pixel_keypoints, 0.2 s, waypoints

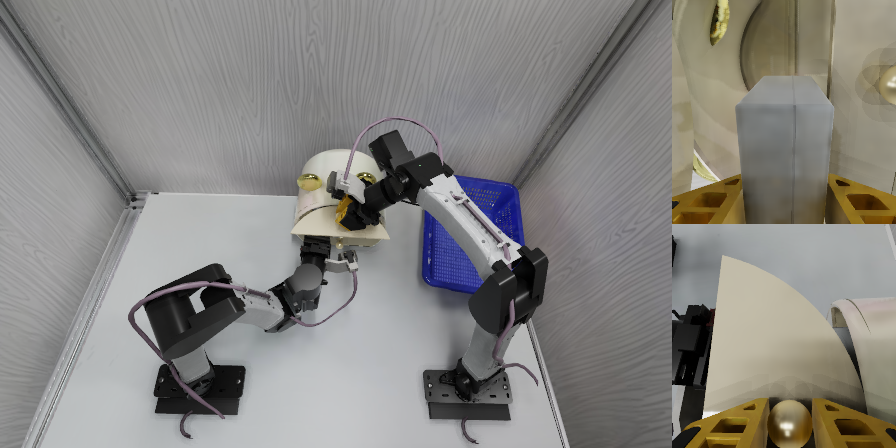R 11 -18 801, -73 37 58, 6 -81 58, 21. L -36 16 867, 17 -83 53, -4 53 84, 34. Camera 930, 3 -51 -86

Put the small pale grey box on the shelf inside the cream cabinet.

R547455500504497502505480498 L478562513489499494489493527
